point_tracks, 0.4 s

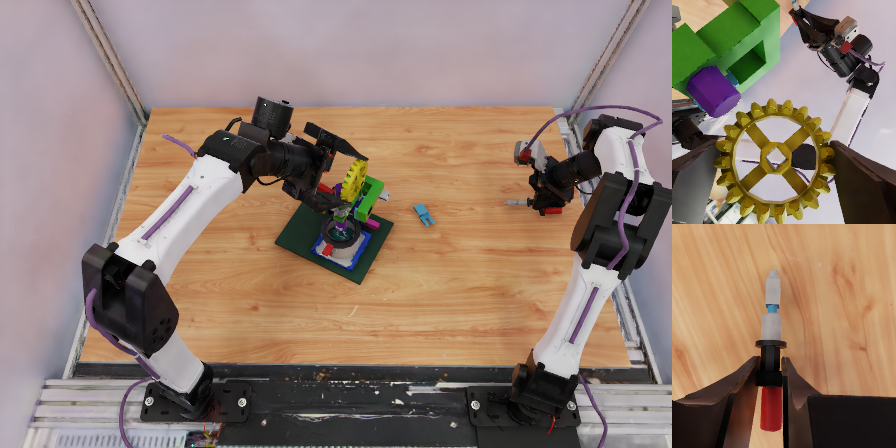R 450 -52 1066, -48 31 82, 31 -82 49, 18. L 26 -80 837, 73 7 68, 34 -90 -27, 80. Camera 954, -2 -52 -86
0: (585.1, 180.3, 0.967)
1: (535.5, 207.6, 1.056)
2: (537.2, 194.3, 1.075)
10: (297.8, 168.4, 0.755)
11: (360.9, 151.7, 0.823)
12: (341.1, 204.5, 0.850)

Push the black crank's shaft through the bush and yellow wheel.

0: (554.3, 171.4, 0.887)
1: (501.8, 191.6, 0.985)
2: (504.9, 182.2, 0.995)
10: (297.8, 168.3, 0.755)
11: (359.6, 155.4, 0.825)
12: (342.6, 200.9, 0.848)
